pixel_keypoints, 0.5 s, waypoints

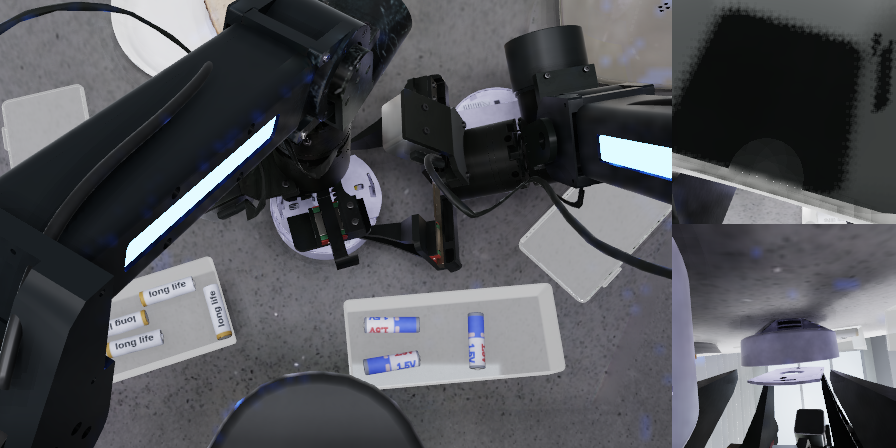R 21 -32 708, -90 17 40, 0 92 -39, 82. L -15 -24 696, 1 31 95, 27 91 -30, 54. Camera 719, 0 -30 -95

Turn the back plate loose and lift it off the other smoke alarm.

R659403499523371498525522500 L426370493448507496431409492
